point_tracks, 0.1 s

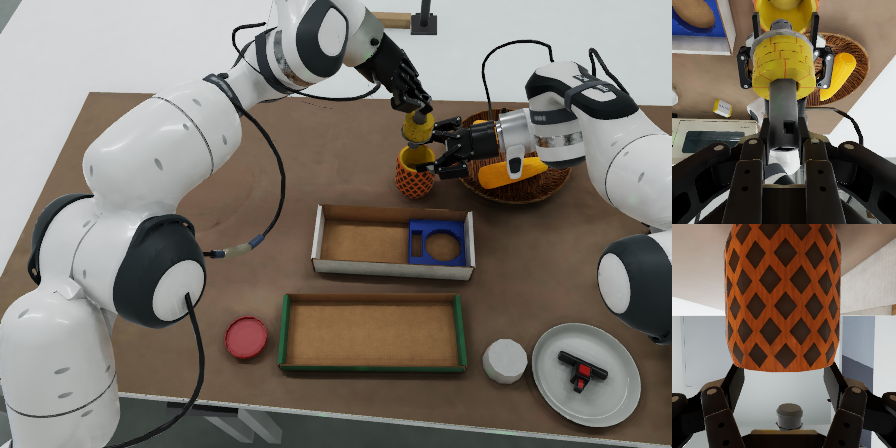R 173 -147 1057, -93 16 33, -4 85 -52, 70. L 164 -225 927, 69 40 60, 4 -85 52, 25. Camera 949, -6 -52 -85
0: (475.7, 142.8, 1.018)
1: (416.7, 138.5, 1.081)
2: (418.7, 171.6, 1.034)
10: (383.9, 64.4, 0.855)
11: (423.9, 94.4, 0.939)
12: (425.1, 111.8, 0.915)

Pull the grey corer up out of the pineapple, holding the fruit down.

0: (475.9, 141.6, 1.012)
1: (415.6, 133.8, 1.065)
2: (417.5, 167.2, 1.018)
10: (383.8, 64.0, 0.855)
11: (424.4, 98.4, 0.933)
12: (425.0, 106.3, 0.922)
